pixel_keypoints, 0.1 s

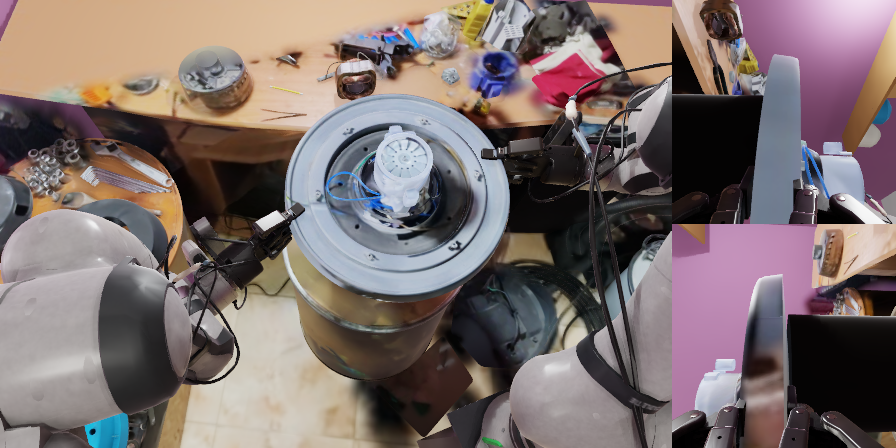R 293 -128 936, -99 -9 6, 2 40 92, 32. L -70 -19 894, 73 -64 26, -1 -39 -92, 33. Camera 998, 0 -43 -90

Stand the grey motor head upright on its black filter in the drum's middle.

R709412503649400518647408486 L414549503463483521463490487
